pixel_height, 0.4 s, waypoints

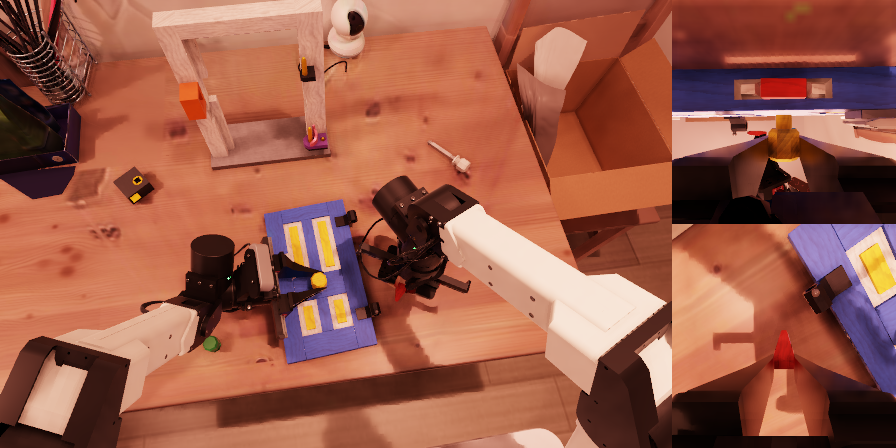R 113 692 193, -6 100 -7, -92 -2 39, 16. L -29 709 206, 92 34 20, -21 -2 98, 26. Camera 752, 0 91 40, 100 0 0

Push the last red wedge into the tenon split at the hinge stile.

R398279060498540501484 L315286027493497504474
